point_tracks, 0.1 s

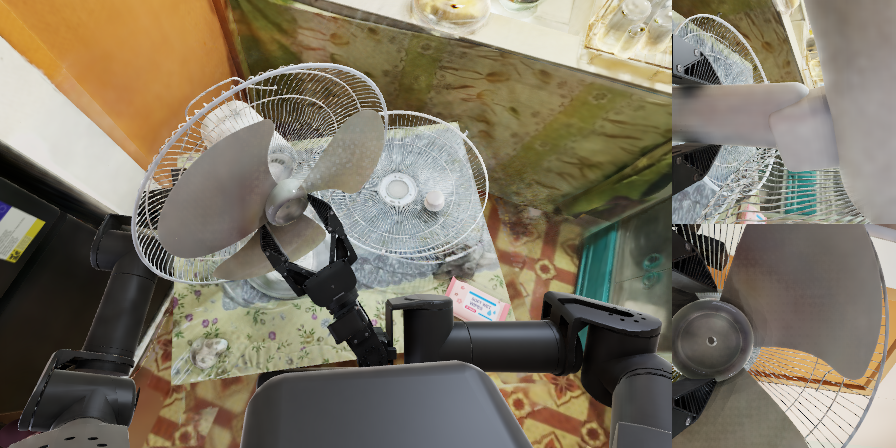R -73 -25 573, -54 -84 5, 84 -54 2, 76. L -120 -66 776, 96 -15 24, 21 94 -25, 49. Camera 898, 0 -35 -94
0: (330.3, 273.3, 0.567)
1: (262.5, 224.2, 0.572)
2: (314.7, 191.0, 0.574)
10: (219.5, 200.3, 0.747)
11: (281.6, 207.8, 0.767)
12: (275.9, 177.3, 0.785)

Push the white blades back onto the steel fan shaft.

0: (330.3, 273.0, 0.569)
1: (271.4, 218.6, 0.575)
2: (306.0, 196.6, 0.576)
10: (219.5, 200.3, 0.747)
11: (280.4, 201.5, 0.771)
12: (277.0, 183.4, 0.781)
